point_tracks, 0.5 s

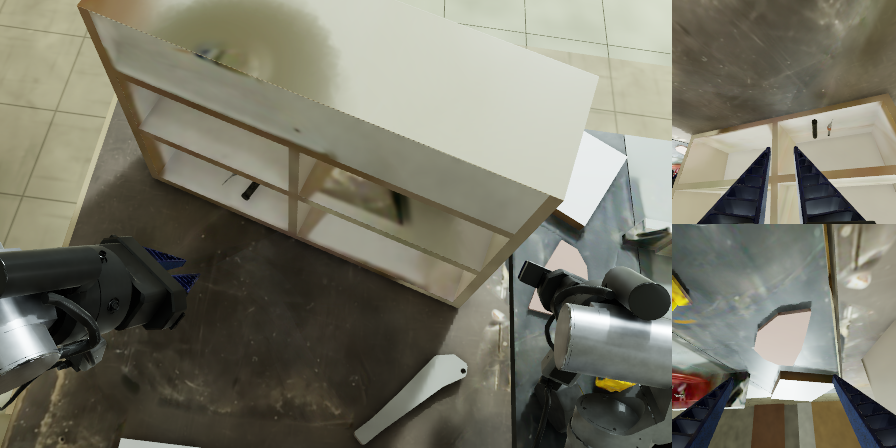R 338 90 821, 19 -3 98, -90 -40 16, 99. L -187 59 711, 29 1 96, -74 -64 23, 25. Camera 829, 8 -41 -91
0: (591.7, 300.1, 0.703)
1: (611.3, 304.2, 0.811)
2: (531.1, 269.5, 0.830)
10: (124.0, 279.6, 0.596)
11: (173.7, 259.6, 0.716)
12: (198.2, 283.3, 0.706)

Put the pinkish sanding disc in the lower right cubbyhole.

0: (585.6, 300.2, 0.711)
1: (604.3, 314.6, 0.817)
2: (532.4, 267.0, 0.839)
10: (124.0, 279.7, 0.596)
11: (173.5, 259.4, 0.717)
12: (198.4, 283.6, 0.706)
